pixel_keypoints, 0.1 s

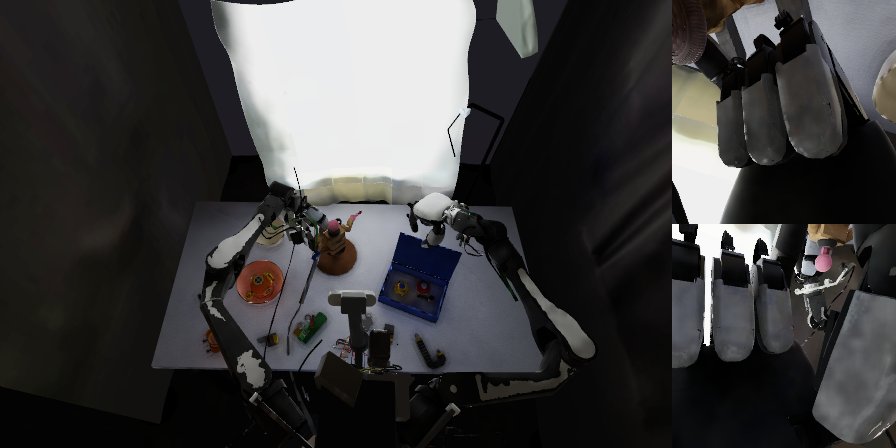R 242 35 1115, -50 66 57, 44 75 -49, 34, tips 33 104 75, 35 44 80, 22 77 10, 38 76 -3, 52 74 -17. L -35 9 1265, 93 13 34, -35 6 94, 17, tips 33 -89 72, 34 -46 74, 21 -71 12, 36 -70 -1, 51 -70 -13. Camera 1200, -2 -53 -85

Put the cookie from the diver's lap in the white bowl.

R611476500578505502590531498t500500500i500500500 L455499497488506493491505500t500501500i500499500
